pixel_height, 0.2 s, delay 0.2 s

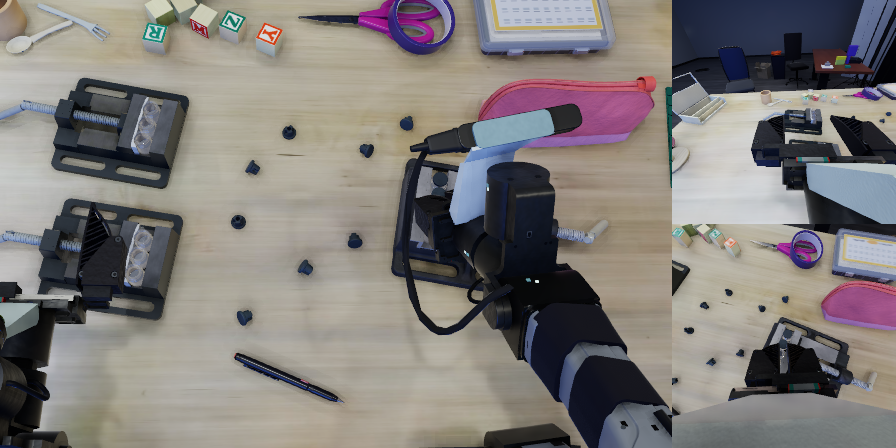R 182 783 321, -19 70 68, 96 1 27, 15. L -249 677 249, -1 5 100, 100 5 1, 97. Camera 859, 7 94 34, 100 -7 0

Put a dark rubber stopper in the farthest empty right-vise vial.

R441195074500500500517 L040210182500500500500
